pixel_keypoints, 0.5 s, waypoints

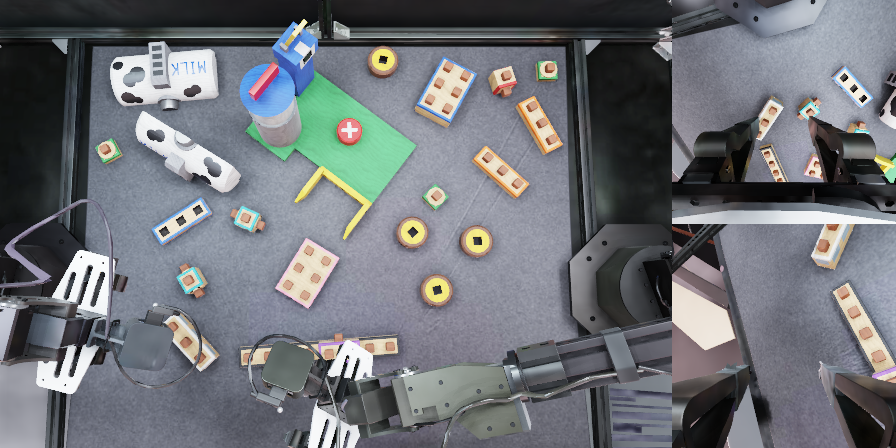R -50 247 664, -56 35 75, 29 -77 57, 53. L -289 114 666, 0 11 99, 24 -96 11, 53. Camera 844, 0 -12 -99

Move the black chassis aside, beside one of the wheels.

R479719525483739589480654539 L198609461257560469253652467
